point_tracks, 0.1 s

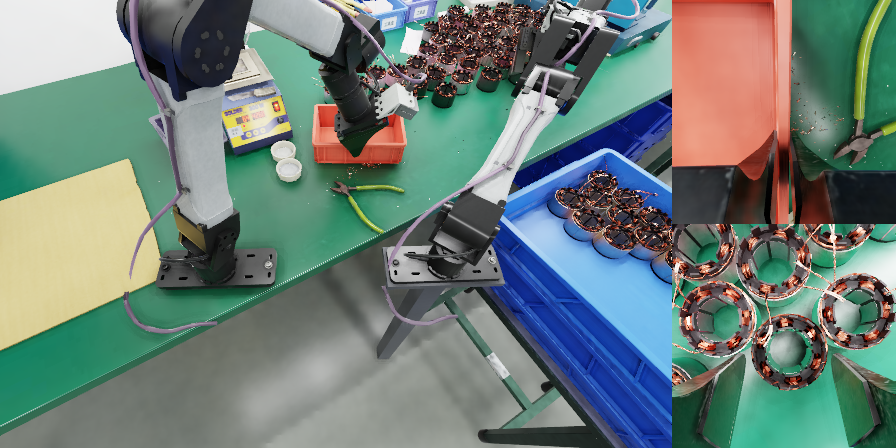R 519 -422 893, 1 -31 95, 100 4 0, 71. L 46 -160 695, 43 50 75, -1 84 -55, 8. Camera 544, 2 -54 -84
0: (552.5, 63.1, 0.778)
1: (508.8, 69.6, 0.893)
2: (541.8, 70.9, 0.893)
10: (333.1, 105.9, 0.605)
11: (357.6, 154.1, 0.688)
12: (357.2, 144.7, 0.703)

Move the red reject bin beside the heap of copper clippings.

0: (552.5, 62.9, 0.778)
1: (509.5, 69.6, 0.893)
2: (541.0, 70.9, 0.893)
10: (332.4, 107.2, 0.607)
11: (356.5, 154.0, 0.692)
12: (356.3, 147.4, 0.703)
